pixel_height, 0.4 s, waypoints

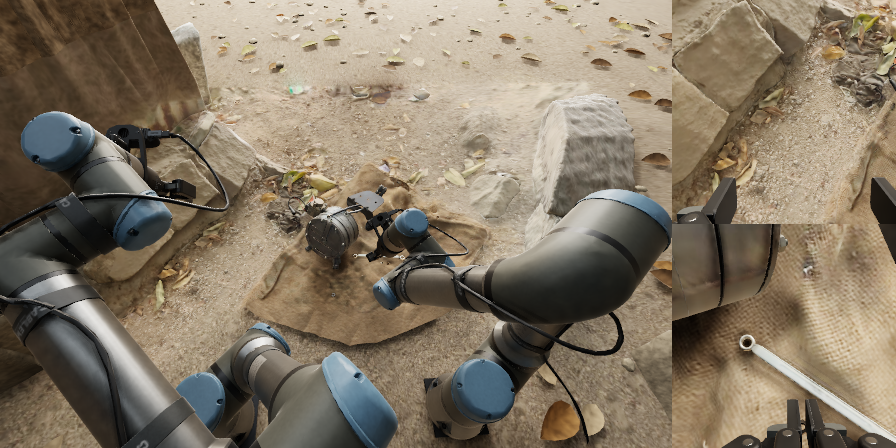R 141 917 581, -18 94 29, 85 0 53, 7. L -368 518 475, -4 87 49, 100 1 7, 88. Camera 964, 0 79 62, 100 0 0

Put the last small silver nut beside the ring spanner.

R376259023499499499493
